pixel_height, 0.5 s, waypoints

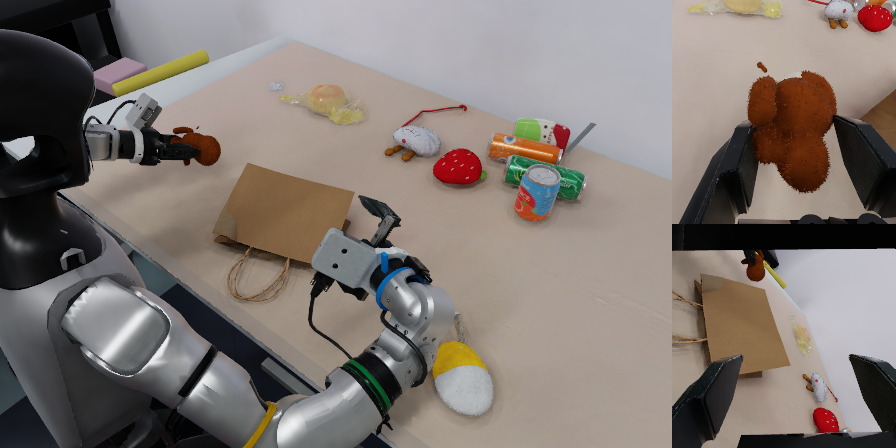R 15 470 490, -44 11 89, 49 -80 34, 81. L -270 555 792, 80 38 47, 57 -21 -80, 48. Camera 640, 0 69 73, 100 0 0

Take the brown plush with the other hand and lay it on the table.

R351230168498502501501 L187163037503489504458
